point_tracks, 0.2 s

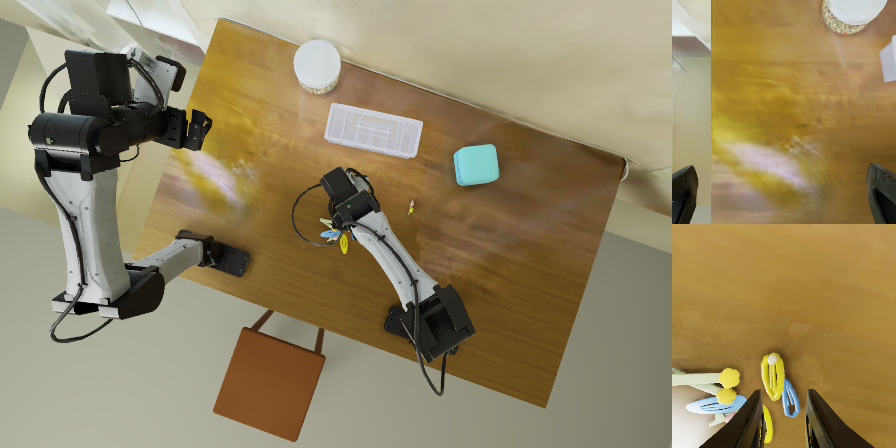R 43 -15 893, 1 4 100, 100 3 -1, 26. L -286 -202 643, 16 -40 90, 95 32 -3, 98. Camera 942, -1 -4 -100
0: (354.9, 215.1, 0.773)
1: (343.9, 217.8, 0.893)
2: (361.9, 218.3, 0.893)
10: (137.9, 124.0, 0.535)
11: (211.6, 124.8, 0.642)
12: (151.9, 104.8, 0.645)

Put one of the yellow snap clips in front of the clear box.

0: (354.0, 216.5, 0.775)
1: (342.7, 218.9, 0.896)
2: (360.9, 219.4, 0.895)
10: (137.9, 124.0, 0.535)
11: (211.6, 124.7, 0.642)
12: (151.9, 104.7, 0.645)
